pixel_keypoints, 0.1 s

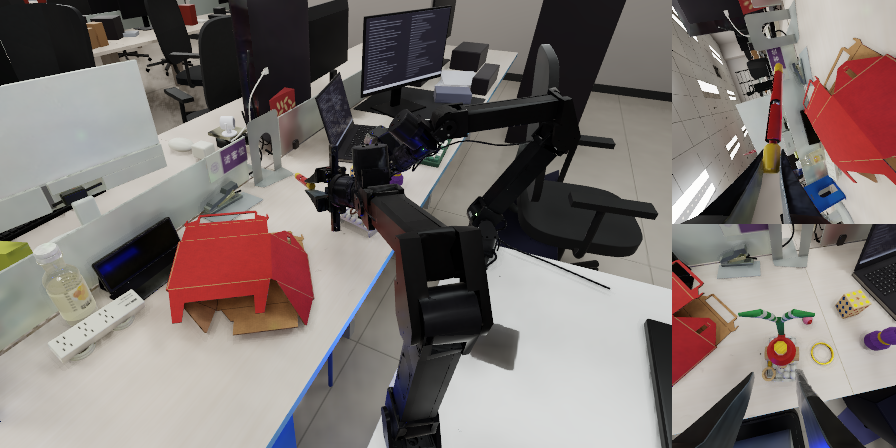R 109 -127 1033, -56 34 76, 61 -45 65, 45. L -56 -79 811, -70 -16 70, 4 96 26, 16. Camera 688, 0 -81 -59

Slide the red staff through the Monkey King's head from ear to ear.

R572396500533435500548419504 L514453500474450497473437503
